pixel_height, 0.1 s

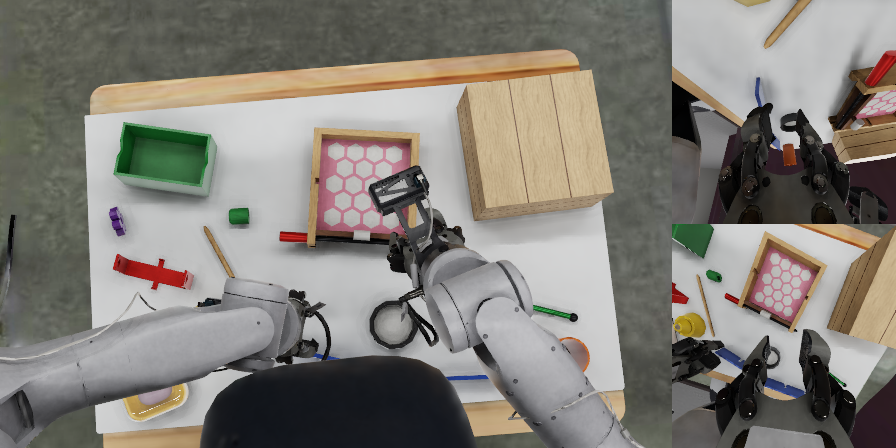R 101 1163 187, -23 85 47, 91 2 40, 41. L -48 1269 68, 21 98 4, 16 -7 98, 30. Camera 1345, 0 99 17, 100 0 0

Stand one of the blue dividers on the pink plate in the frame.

R422229190501498499501 L303339072497502498494
